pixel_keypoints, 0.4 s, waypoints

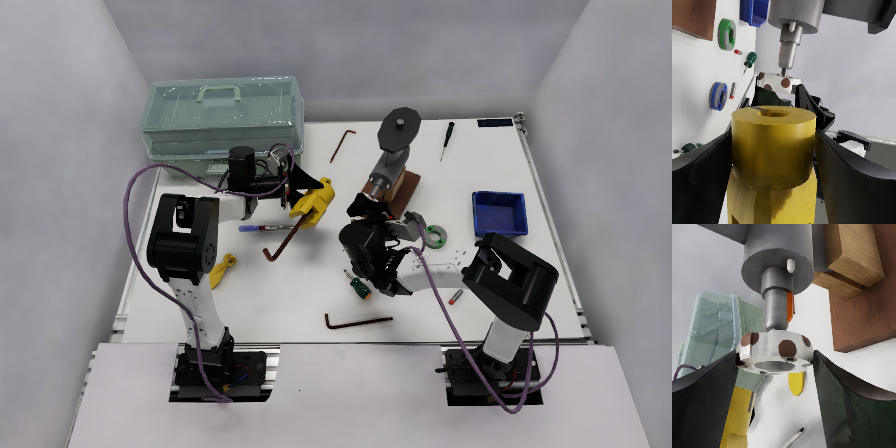R 75 -46 943, 23 -77 59, 47 62 63, 58. L -43 -71 956, 97 -9 20, 10 -63 -77, 63. Camera 946, -2 -50 -87

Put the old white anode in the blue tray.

R534542449542476479549494449 L433462500482447517482465484
